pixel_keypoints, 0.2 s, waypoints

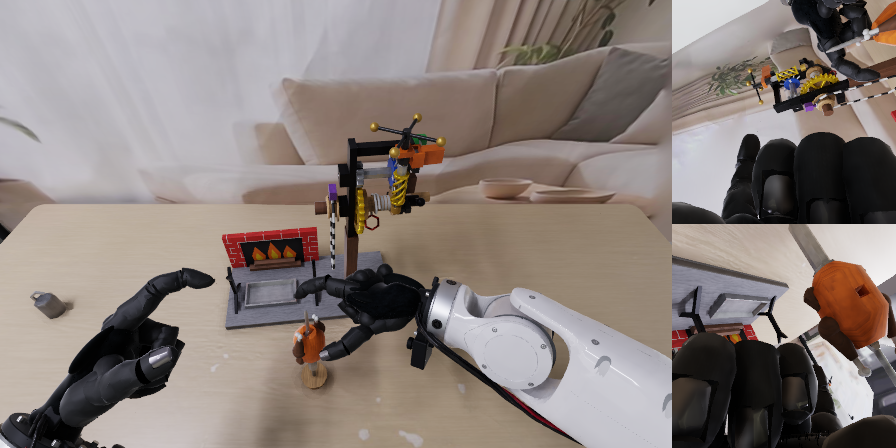R -15 152 509, -81 59 3, 43 62 -66, 74, tips -46 -104 203, -25 -206 213, -4 -123 119, -5 -129 104, 21 -117 97. L -129 101 331, 90 -35 -26, 1 -58 82, 67, tips -42 116 206, -17 195 203, -4 127 108, 4 136 94, 15 128 80. Camera 622, -1 -70 -72

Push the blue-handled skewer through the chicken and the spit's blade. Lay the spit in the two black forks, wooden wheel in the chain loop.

R565565488485600492514681486t500500500r500500500l500500500 L276704500381604505349724494t501500500i501499500
